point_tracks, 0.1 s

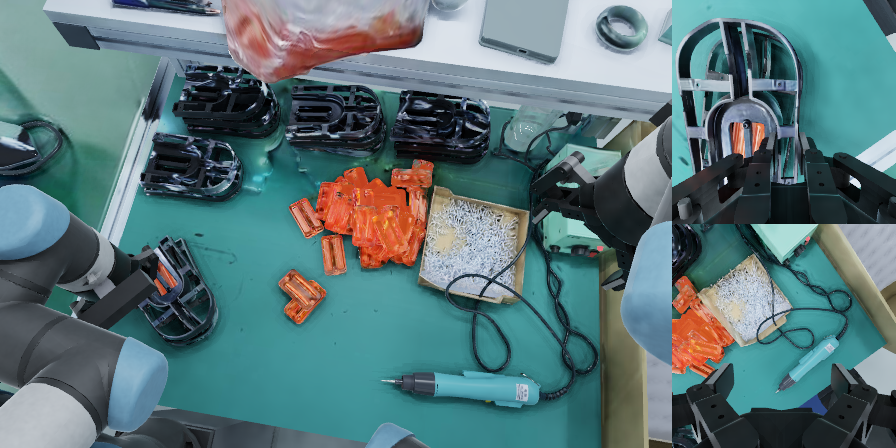R 247 24 499, -1 36 93, 65 71 -27, 85. L -301 107 732, 3 39 92, -73 64 -24, 18. Camera 787, 0 -33 -94
0: (646.7, 200.7, 0.387)
1: (537.3, 211.6, 0.513)
2: (617.1, 285.4, 0.485)
10: (98.6, 271.4, 0.622)
11: (126.5, 303.4, 0.728)
12: (147.3, 286.6, 0.737)

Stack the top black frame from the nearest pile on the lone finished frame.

0: (646.6, 200.8, 0.387)
1: (537.2, 211.7, 0.513)
2: (617.0, 285.5, 0.485)
10: (99.7, 271.8, 0.624)
11: (132.1, 299.7, 0.733)
12: (143.2, 290.9, 0.737)
